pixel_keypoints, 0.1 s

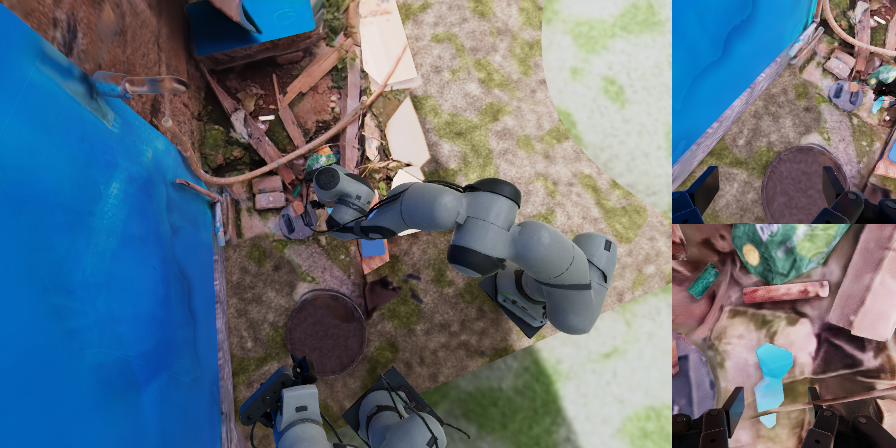R -15 -73 1413, 3 14 99, 95 -32 2, 59. L -128 331 891, -31 -24 92, 73 -68 7, 88. Camera 1429, 0 -13 -99

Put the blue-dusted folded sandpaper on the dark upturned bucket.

R493459508485474507503466508
